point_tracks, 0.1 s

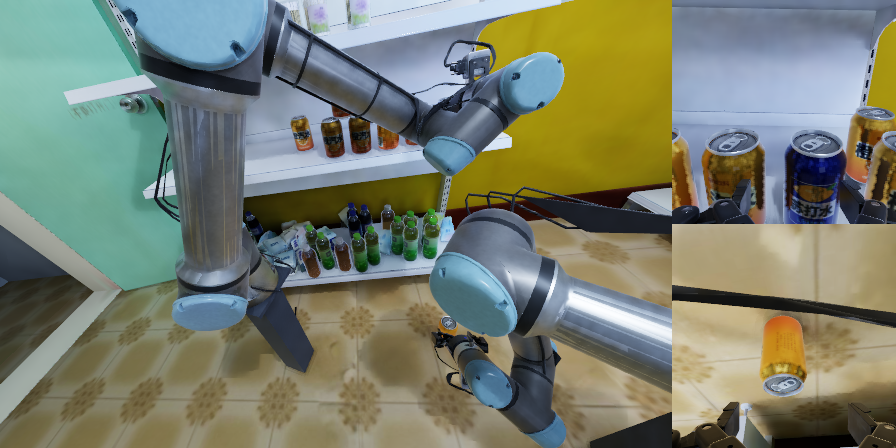R 398 371 764, 25 11 96, -97 1 25, 88. L 299 -303 609, 7 -34 94, 99 -12 -12, 74. Camera 997, -17 -77 -61
0: (463.3, 348.0, 0.649)
1: (470.7, 334.8, 0.750)
2: (435.9, 331.3, 0.778)
10: (467.6, 104.8, 0.496)
11: (464.7, 108.8, 0.603)
12: (428.3, 115.2, 0.614)

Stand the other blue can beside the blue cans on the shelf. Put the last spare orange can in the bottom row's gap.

0: (464.0, 350.1, 0.650)
1: (471.3, 336.6, 0.752)
2: (436.6, 333.1, 0.779)
10: (471.4, 104.9, 0.497)
11: (467.7, 109.0, 0.604)
12: (431.5, 115.3, 0.615)
